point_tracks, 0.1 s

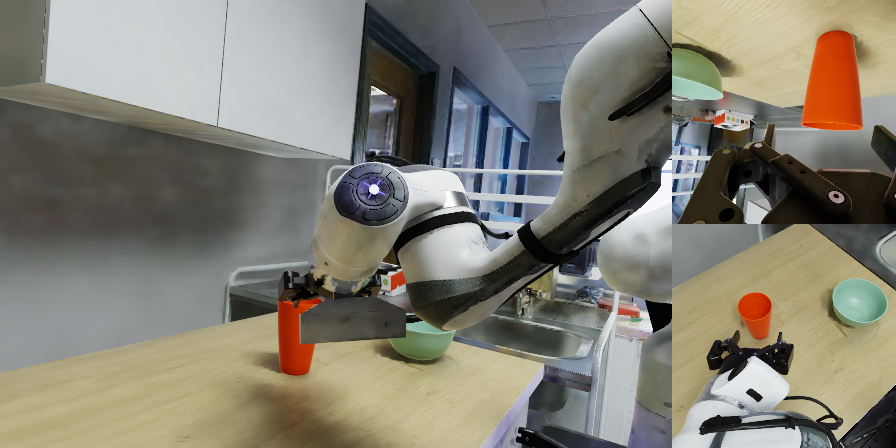R -21 125 732, -17 46 87, -98 0 -19, 88. Camera 307, 8 -100 -4
0: (335.9, 274.8, 0.627)
1: (355.4, 300.1, 0.743)
2: (290.0, 302.3, 0.722)

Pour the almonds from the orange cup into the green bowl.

0: (318.1, 287.3, 0.629)
1: (342.1, 304.1, 0.747)
2: (276.6, 303.4, 0.732)
